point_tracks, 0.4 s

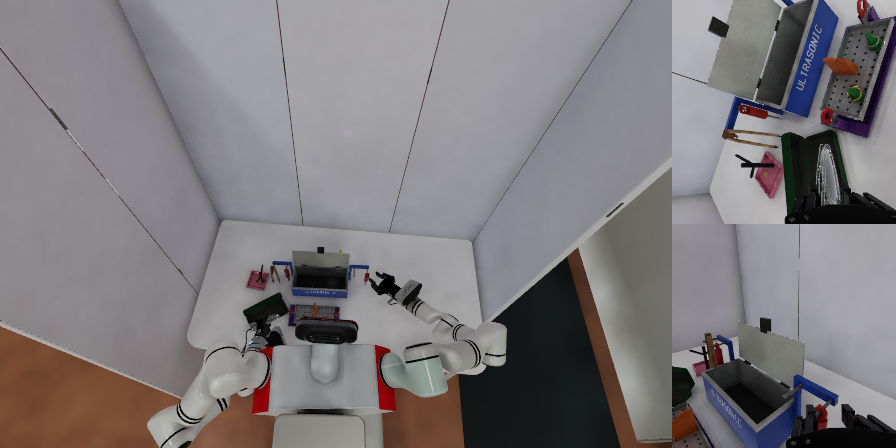R 150 207 1404, -64 -40 65, 73 -56 38, 31. L -256 360 1351, 1 -26 97, 26 93 25, 25. Camera 1447, 1 -54 -84
0: (398.7, 294.4, 1.326)
1: (370.3, 282.1, 1.395)
2: (379.7, 273.8, 1.414)
10: (259.7, 340.1, 1.235)
11: (268.5, 326.9, 1.356)
12: (264.7, 316.4, 1.345)

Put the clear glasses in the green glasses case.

0: (398.6, 294.4, 1.326)
1: (370.3, 282.1, 1.395)
2: (379.7, 273.8, 1.414)
10: (271.0, 338.5, 1.277)
11: (275.4, 322.4, 1.396)
12: (271.6, 314.1, 1.382)
